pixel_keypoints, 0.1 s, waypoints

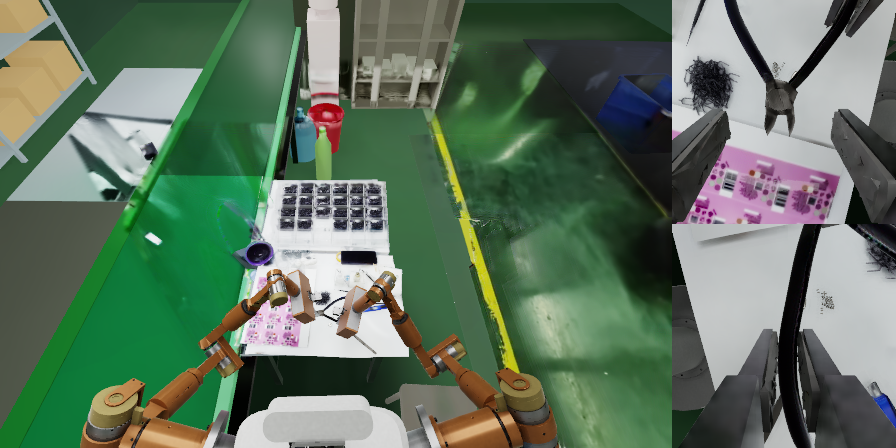R 13 353 1174, -37 51 78, 25 -75 61, 8. L -76 299 1154, 37 52 77, 20 76 -61, 47. Camera 1234, 1 -63 -78

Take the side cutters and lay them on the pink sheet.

R517629500503647503505641497 L471614539486645534484616538
